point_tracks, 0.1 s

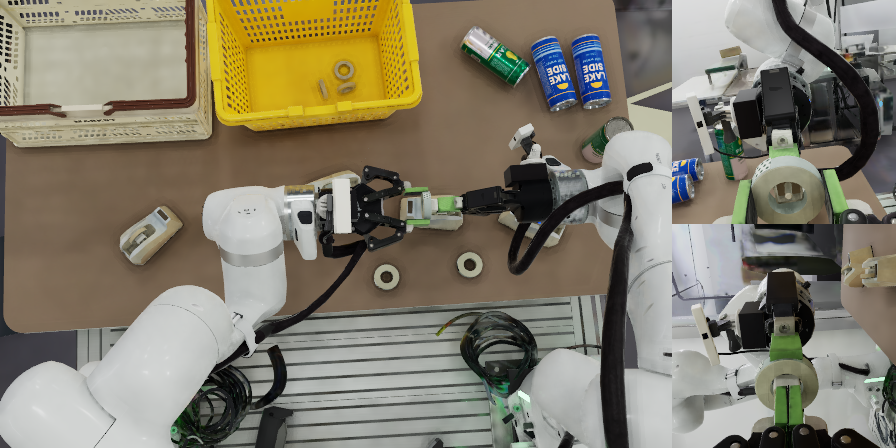R 177 -31 1226, -100 6 0, 1 17 99, 3. L 138 -29 1226, 100 -6 1, 6 99 -16, 44. Camera 1420, -1 -17 -99
0: (519.4, 200.3, 1.226)
1: (446.4, 203.5, 1.214)
2: (444.5, 206.2, 1.237)
10: (347.3, 210.2, 1.225)
11: (422.9, 225.6, 1.220)
12: (419.9, 186.7, 1.231)

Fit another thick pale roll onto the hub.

0: (516.5, 200.2, 1.226)
1: (443.4, 203.6, 1.216)
2: (441.7, 206.0, 1.236)
10: (347.3, 210.2, 1.225)
11: (421.9, 213.5, 1.224)
12: (420.8, 198.8, 1.228)
